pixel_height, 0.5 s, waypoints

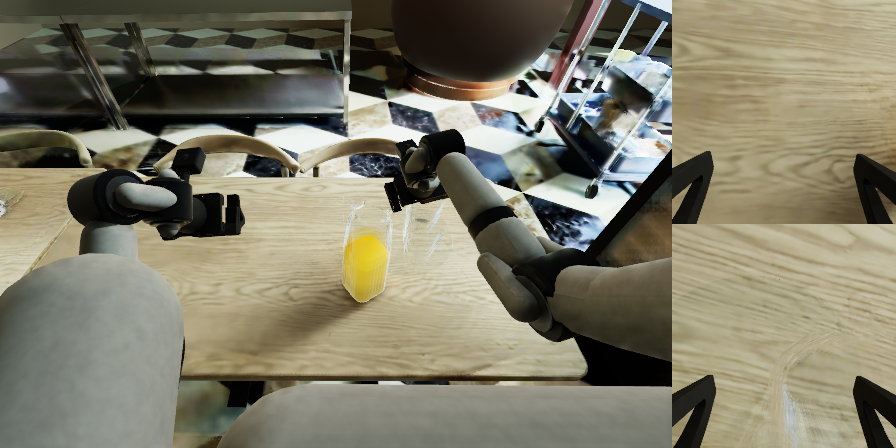R 179 527 589, 1 88 47, 96 -13 23, 87. L -218 436 428, 13 78 61, 99 -14 -3, 89. Base. Camera 638, 0 72 70, 100 0 0

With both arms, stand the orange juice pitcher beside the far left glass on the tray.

R411188149505497504502 L225225199507507498500 B500500500
